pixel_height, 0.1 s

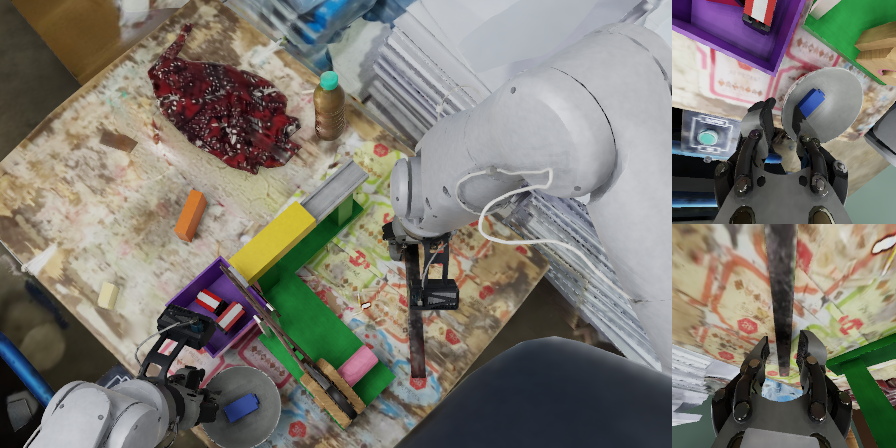R 119 984 302, 0 100 0, -100 0 -2, 38. L -182 947 73, 25 94 22, 93 -17 -33, 20. Camera 998, 0 95 32, 100 0 0

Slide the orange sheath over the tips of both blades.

R412245016500500500501 L205394053500500500501
